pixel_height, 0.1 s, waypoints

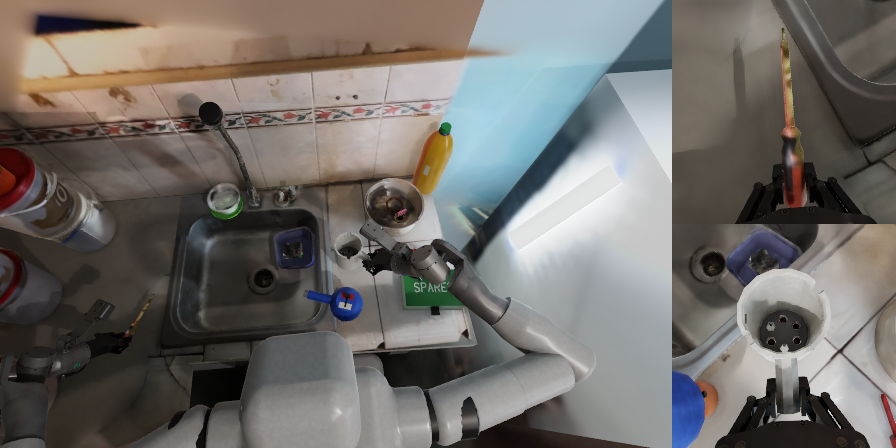R 76 948 357, -49 79 36, 60 1 80, 20. L -625 1022 152, 16 91 39, 93 0 -36, 20. Camera 1238, -2 89 45, 100 2 0

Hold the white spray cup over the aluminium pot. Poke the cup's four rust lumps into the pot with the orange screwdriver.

R368258298501499501480 L125338216500500500480
